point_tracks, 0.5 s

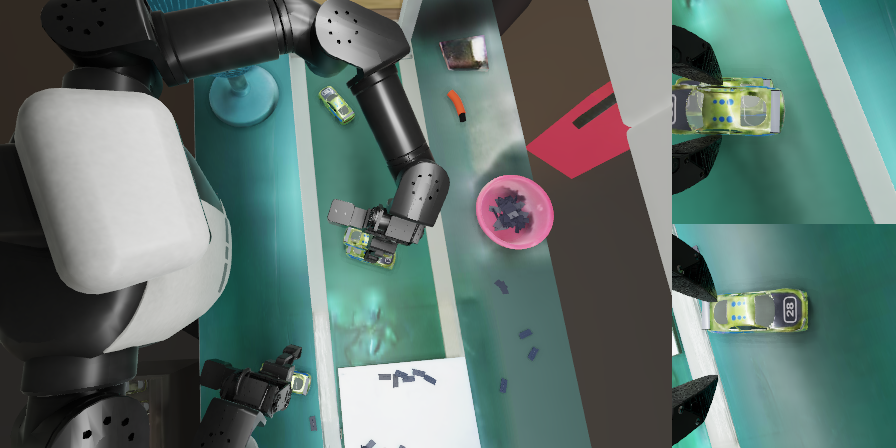R -100 356 831, 17 25 95, 22 -95 21, 74. L 90 46 876, -10 18 98, 30 -93 20, 51. Camera 948, 0 -21 -98
0: (278.1, 381.8, 0.716)
1: (289.5, 393.0, 0.821)
2: (299.2, 352.3, 0.840)
10: (382.8, 235.5, 0.759)
11: (375.5, 229.2, 0.883)
12: (367.7, 255.7, 0.869)

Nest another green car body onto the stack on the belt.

0: (268.5, 390.6, 0.715)
1: (282.3, 401.2, 0.819)
2: (292.2, 360.0, 0.839)
10: (391.1, 242.5, 0.759)
11: (380.3, 242.9, 0.879)
12: (377.2, 253.8, 0.873)
